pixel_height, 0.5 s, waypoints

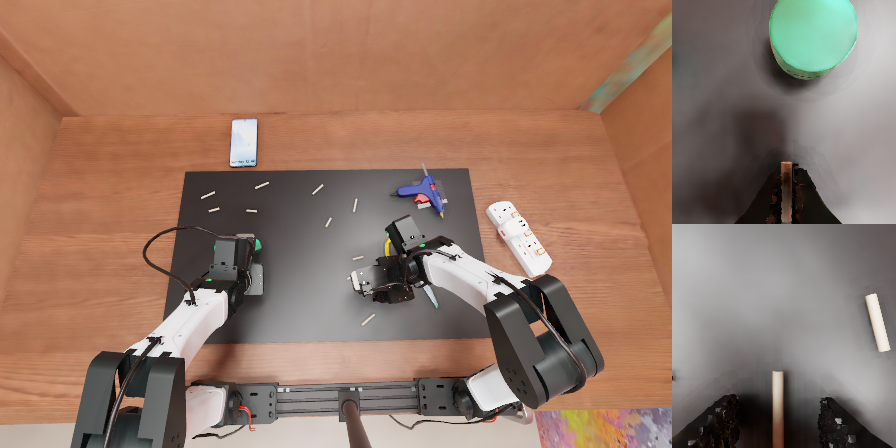R 105 835 156, -41 91 -11, -24 1 97, 36. L -198 833 195, -2 92 38, 100 1 2, 4. Camera 853, 1 93 36, 100 -1 0

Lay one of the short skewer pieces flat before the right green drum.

R377292013499501499499 L249270026503500500496
